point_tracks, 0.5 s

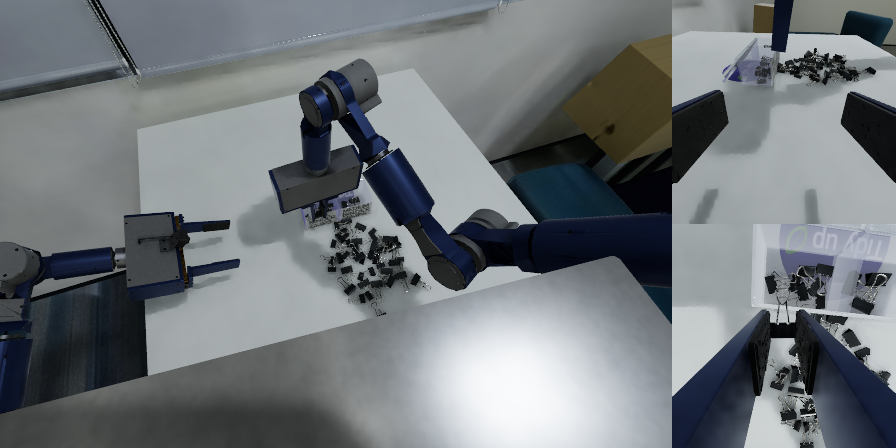R -40 -25 687, -5 41 91, 92 -33 20, 17. L -218 40 644, 87 -11 48, 36 80 -49, 86. Base. Head -14 58. Camera 655, 0 -52 -85
0: (316.8, 183.0, 0.578)
1: (309.0, 215.3, 0.684)
2: (325.3, 209.6, 0.691)
10: (160.1, 252.8, 0.587)
11: (233.1, 266.6, 0.618)
12: (222.8, 223.1, 0.670)
base: (0.000, 0.000, 0.000)
head: (-0.245, 1.012)

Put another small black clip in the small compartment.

0: (315.2, 172.6, 0.592)
1: (311.1, 203.0, 0.701)
2: (321.6, 200.2, 0.705)
10: (160.0, 252.9, 0.587)
11: (233.1, 266.6, 0.619)
12: (222.6, 223.1, 0.670)
head: (-0.244, 1.010)
